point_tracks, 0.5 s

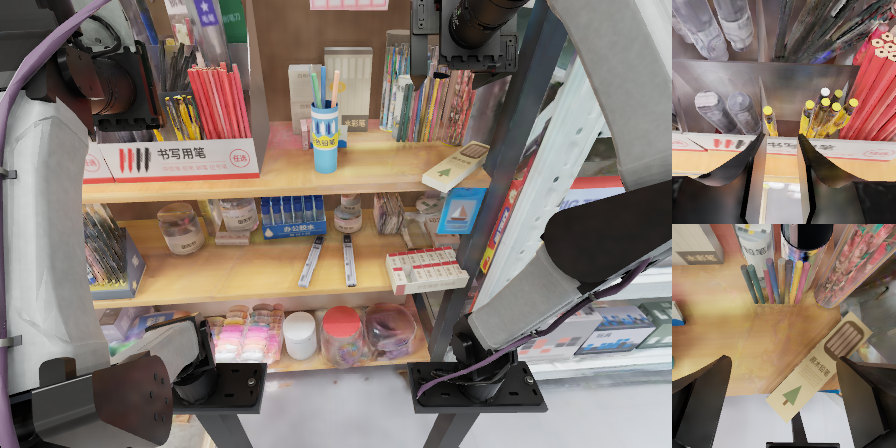R 171 -223 498, 0 -10 100, 100 -2 0, 87. L -271 -158 469, -11 -36 93, 99 -7 10, 25. Camera 561, -1 -78 -63
0: (481.1, 44.5, 0.378)
1: (411.7, 80.5, 0.498)
2: (480.9, 79.4, 0.498)
10: (104.8, 120.9, 0.358)
11: (166.2, 114.9, 0.471)
12: (133.8, 116.0, 0.467)

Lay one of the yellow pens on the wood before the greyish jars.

10: (110.2, 113.6, 0.375)
11: (162.8, 105.2, 0.486)
12: (131.7, 107.0, 0.480)
